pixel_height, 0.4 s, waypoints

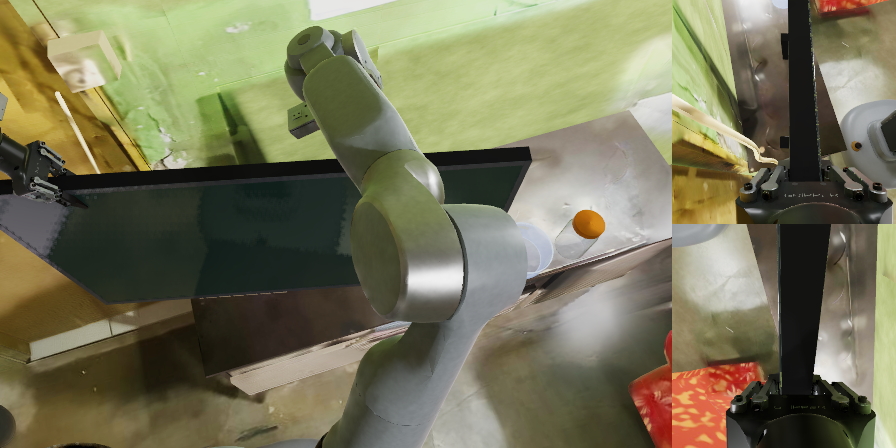R 112 767 480, 44 90 2, -8 2 100, 29. L -428 764 437, 41 91 2, 8 -2 -100, 29. Camera 1286, 0 89 45, 100 0 0

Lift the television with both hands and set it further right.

R400174522500500500471 L083196525500500500471
